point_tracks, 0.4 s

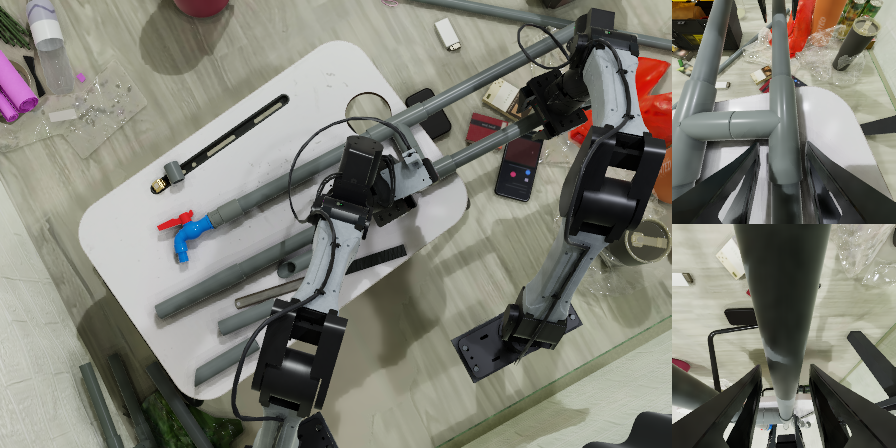R 339 -177 1306, -28 28 92, 45 88 -13, 51. L 122 -70 1280, 61 -21 77, 45 89 -11, 49. Camera 1285, 0 -14 -99
0: (570.4, 91.3, 1.196)
1: (521.3, 104.2, 1.311)
2: (541.3, 139.6, 1.301)
10: (367.1, 196.1, 1.188)
11: (417.0, 201.0, 1.276)
12: (398.5, 165.2, 1.284)

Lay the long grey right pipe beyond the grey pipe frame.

0: (569.6, 93.6, 1.198)
1: (520.8, 106.7, 1.313)
2: (541.0, 141.4, 1.304)
10: (365.7, 200.2, 1.195)
11: (414.0, 204.9, 1.285)
12: (395.1, 170.0, 1.293)
